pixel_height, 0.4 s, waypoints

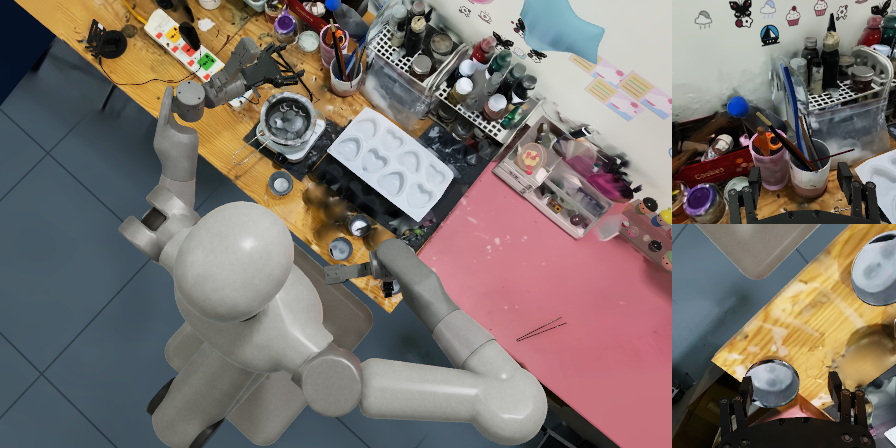R 112 1419 146, 0 100 0, -16 0 99, 70. L -109 1251 622, 80 29 52, 54 2 -84, 70. Camera 1487, 0 98 19, 100 0 0

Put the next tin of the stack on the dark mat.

R393281072500501500501
